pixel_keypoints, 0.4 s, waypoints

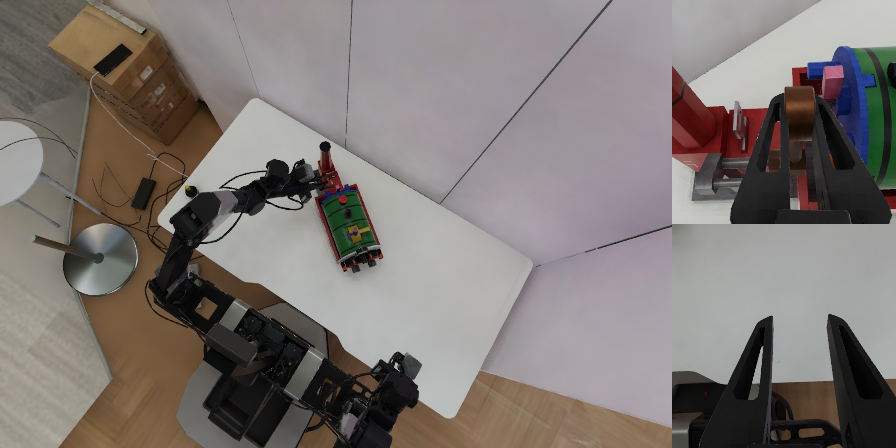R 164 346 994, 38 -36 85, 82 56 -13, 29. L -41 -133 1214, 86 -18 47, 31 93 -21, 14. Camera 1323, 0 -26 -97

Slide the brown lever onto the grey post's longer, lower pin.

R551757501555697502573718499 L453448515490444515487435513
